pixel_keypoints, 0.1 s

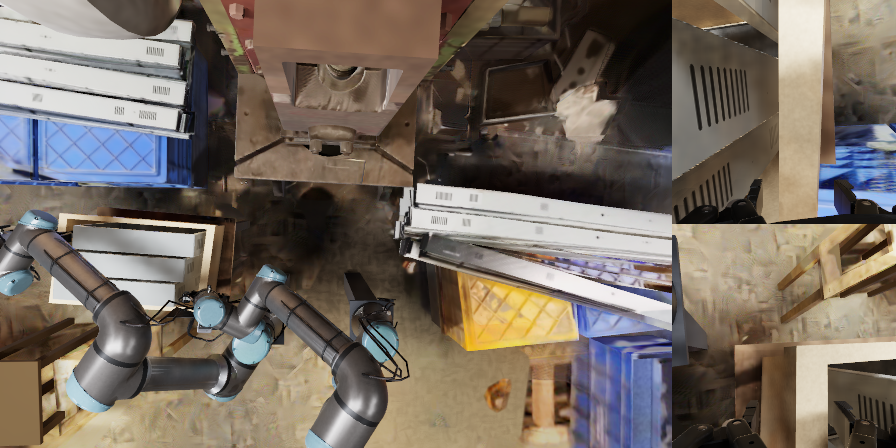R -435 234 1303, -36 2 93, -93 -11 -35, 65. L -874 26 1272, 21 -17 96, -97 -15 19, 60. Camera 1539, 5 5 -100

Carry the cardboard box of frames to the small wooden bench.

R370622433383613441351611436 L171532427201516433221521434
